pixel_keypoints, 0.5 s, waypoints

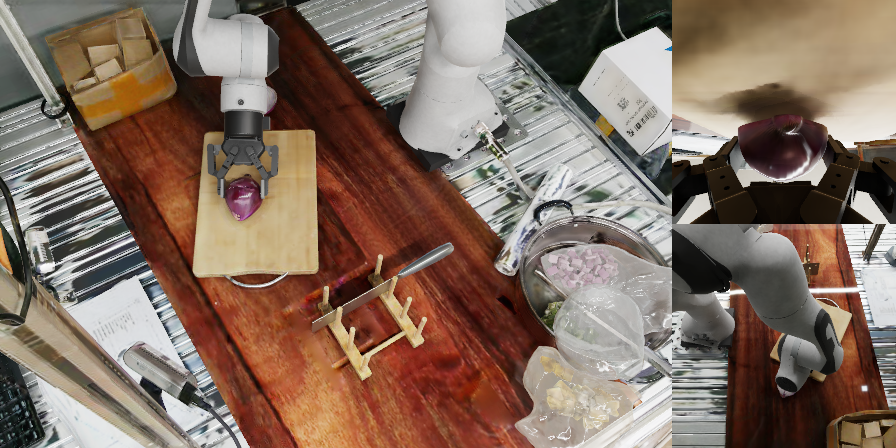R -182 -61 1117, -2 100 5, 100 2 3, 68. Camera 1000, 2 -48 -88

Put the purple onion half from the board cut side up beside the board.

R399321440386418453412419454
